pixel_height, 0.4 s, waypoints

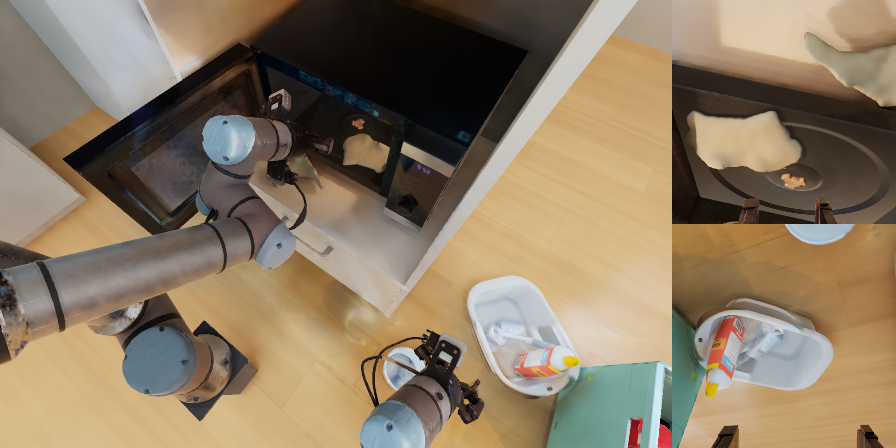R 256 694 47, 62 71 35, -53 4 85, 74. L -33 571 536, 47 64 61, -86 17 49, 37. Camera 1094, 0 88 47, 100 0 0

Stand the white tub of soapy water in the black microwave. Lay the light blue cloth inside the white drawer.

R403359248504507485489 L330141489504496493491
